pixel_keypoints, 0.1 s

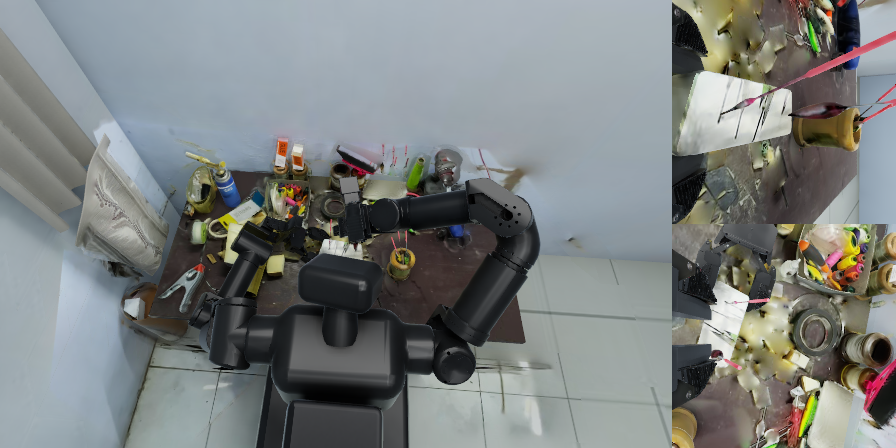R 37 19 1166, -7 9 99, 99 -13 8, 22. L -27 98 1360, 86 34 39, -11 86 -50, 63. Camera 1260, 1 -50 -86

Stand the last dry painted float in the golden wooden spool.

R501508504493511506510511503 L463525500492548508493532492
